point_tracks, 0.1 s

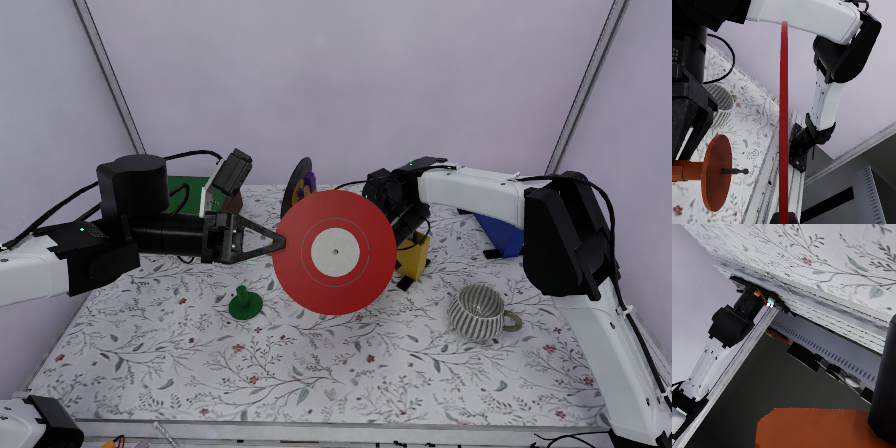R 9 94 648, -73 67 -16, 67 74 2, 20. L -81 25 519, 99 8 11, 11 -4 -99, 3. Camera 654, -2 -76 -65
0: (390.6, 231.8, 0.667)
1: (333.5, 270.2, 0.647)
2: (349.1, 287.3, 0.648)
10: (186.9, 235.2, 0.506)
11: (276.8, 242.3, 0.508)
12: (277.5, 242.2, 0.531)

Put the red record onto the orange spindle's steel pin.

0: (390.6, 231.8, 0.667)
1: (337.4, 274.4, 0.647)
2: (345.2, 283.0, 0.648)
10: (196.4, 253.0, 0.510)
11: (285.3, 259.7, 0.511)
12: (285.9, 259.0, 0.531)
